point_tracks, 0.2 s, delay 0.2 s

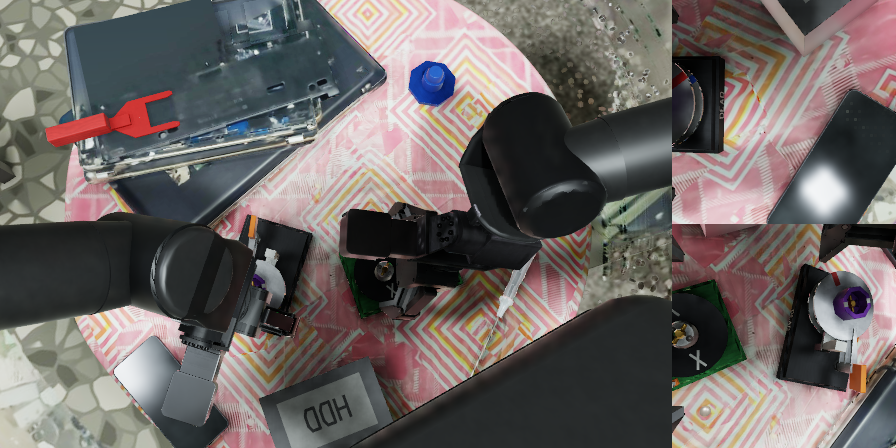R 64 53 837, -40 20 90, 5 -97 23, 97. L -118 112 841, 0 21 98, -96 -28 6, 107. Camera 910, 0 -21 -98
0: (437.8, 250.5, 0.729)
1: (385.7, 312.2, 0.823)
2: (388.3, 220.7, 0.850)
10: (227.5, 303.8, 0.723)
11: (195.6, 298.0, 0.844)
12: (290.2, 326.9, 0.837)

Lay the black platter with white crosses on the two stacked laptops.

0: (433.3, 247.6, 0.732)
1: (385.8, 314.1, 0.824)
2: (374.6, 221.7, 0.849)
10: (227.5, 303.9, 0.723)
11: (195.6, 297.9, 0.844)
12: (290.2, 327.0, 0.837)
